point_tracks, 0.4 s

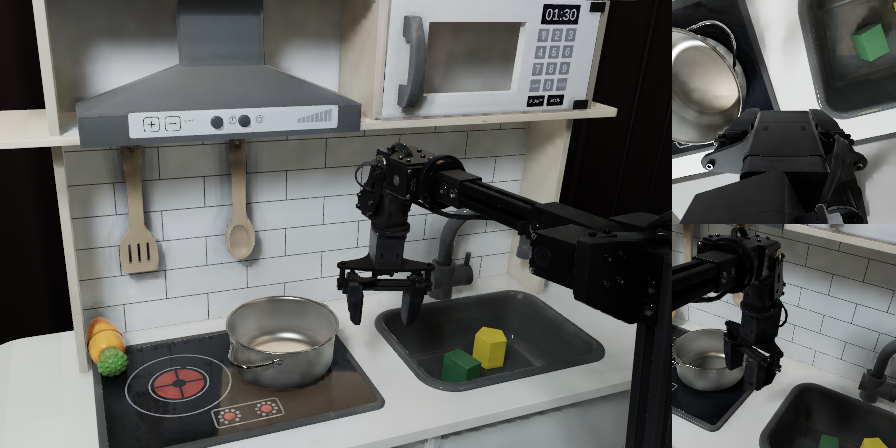R 48 91 693, -6 93 37, 99 2 11, 45. Camera 419, 4 -93 -37
0: (392.9, 203.0, 0.649)
1: (351.1, 310.3, 0.690)
2: (412.5, 310.9, 0.697)

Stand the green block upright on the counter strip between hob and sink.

0: (439.3, 226.9, 0.678)
1: (398.9, 332.1, 0.713)
2: (455.0, 325.8, 0.731)
